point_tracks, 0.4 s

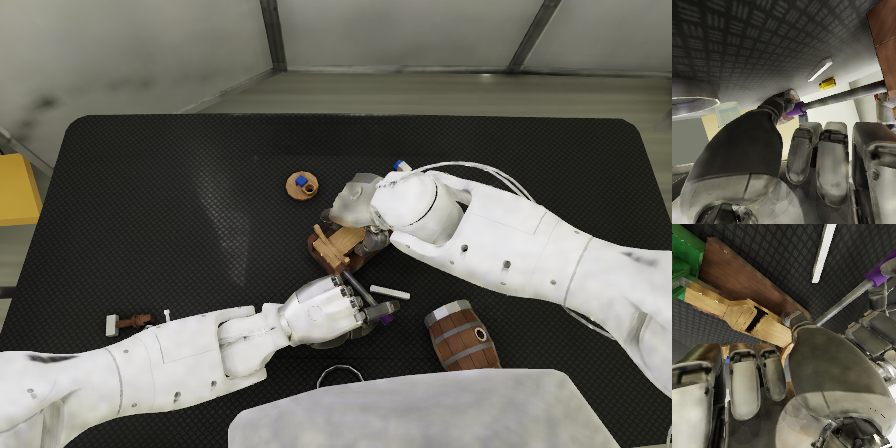R 26 23 801, 2 42 91, 63 70 -34, 38, tips -43 -74 200, -40 -120 200, -18 -77 99, 1 -78 93, 19 -85 82. L 73 144 744, 71 4 70, 50 -73 -46, 15, tips -43 86 193, -43 110 195, -21 74 101, -1 77 95, 18 83 84. Camera 786, 0 -42 -91
0: (352.3, 205.3, 0.693)
1: (340.5, 225.5, 0.811)
2: (362.1, 249.5, 0.792)
3: (-0.043, -0.074, 0.200)
4: (-0.040, -0.120, 0.200)
5: (-0.018, -0.077, 0.099)
6: (0.001, -0.078, 0.093)
7: (0.019, -0.085, 0.082)
10: (327.6, 321.8, 0.659)
11: (387.9, 306.8, 0.735)
12: (375.8, 321.1, 0.752)
13: (-0.043, 0.086, 0.193)
14: (-0.043, 0.110, 0.195)
15: (-0.021, 0.074, 0.101)
16: (-0.001, 0.077, 0.095)
17: (0.018, 0.083, 0.084)

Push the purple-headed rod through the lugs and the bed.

0: (352.3, 205.2, 0.693)
1: (340.5, 225.6, 0.811)
2: (362.0, 249.4, 0.792)
3: (-0.043, -0.073, 0.200)
10: (326.4, 320.5, 0.660)
11: (383.9, 308.8, 0.740)
12: (377.1, 316.9, 0.749)
